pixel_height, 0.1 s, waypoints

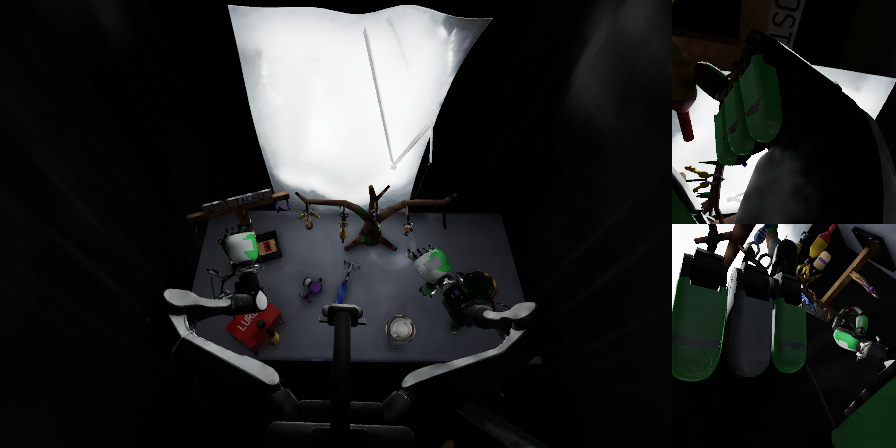R 261 1119 564, -61 77 19, 32 46 -83, 95, tips 33 134 68, 38 10 78, 23 75 5, 37 73 -8, 46 76 -27. L -318 1079 656, -8 66 75, -12 -75 65, 23, tips 22 -95 80, 22 -46 83, 17 -74 18, 35 -74 8, 51 -73 -3. Camera 1291, 0 83 56, 100 0 0

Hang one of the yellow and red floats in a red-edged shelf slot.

R417272171 L234241215508494453477i500500500
